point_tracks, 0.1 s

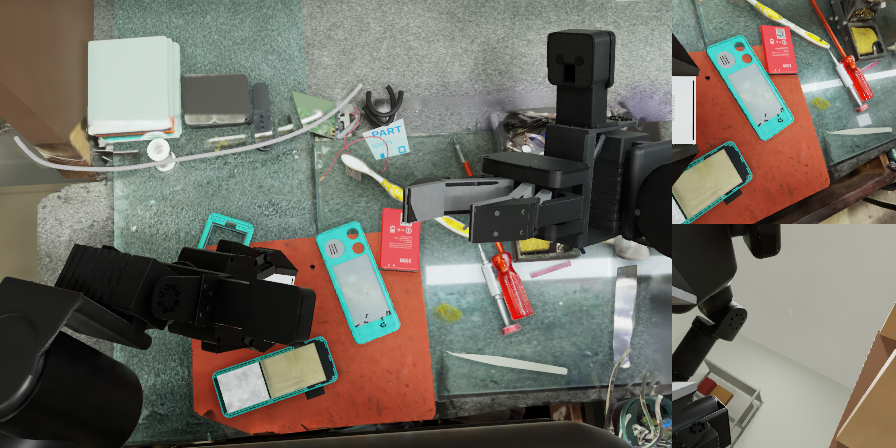R 79 -8 606, -77 16 -62, -64 -21 74, 58. L -59 75 829, 50 12 86, -16 99 -5, 52. Camera 898, 0 -23 -97
0: (549.8, 190.4, 0.680)
1: (488.6, 224.1, 0.577)
2: (408.3, 202.1, 0.635)
10: (196.7, 294.4, 0.726)
11: (269.8, 336.9, 0.827)
12: (281.7, 264.0, 0.830)

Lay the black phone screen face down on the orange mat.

0: (549.2, 190.2, 0.680)
1: (489.2, 223.9, 0.576)
2: (406.9, 201.1, 0.635)
10: (216.4, 278.8, 0.752)
11: (272.6, 329.6, 0.854)
12: (285.6, 266.1, 0.864)
